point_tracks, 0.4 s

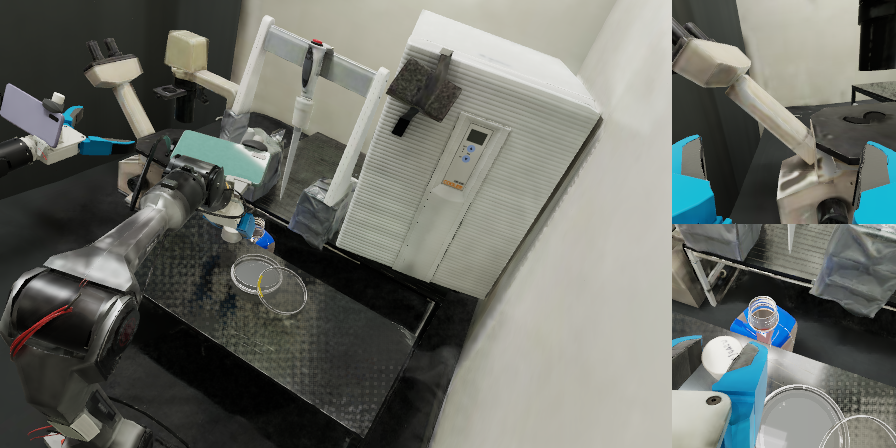R -209 5 932, -5 19 98, 95 32 -2, 39. L -550 -235 1116, 39 -44 81, 85 51 -13, 147. Camera 780, 27 -79 -55
0: (221.9, 214.5, 0.815)
1: (220.0, 222.0, 0.933)
2: (247.2, 231.4, 0.932)
10: (67.9, 142.2, 1.019)
11: (137.6, 144.2, 1.105)
12: (83.7, 111.2, 1.127)

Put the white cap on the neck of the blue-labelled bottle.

0: (237.2, 201.9, 0.813)
1: (236.6, 212.1, 0.932)
2: (261.0, 221.4, 0.928)
10: (67.9, 142.2, 1.019)
11: (137.6, 144.2, 1.104)
12: (83.8, 111.2, 1.127)
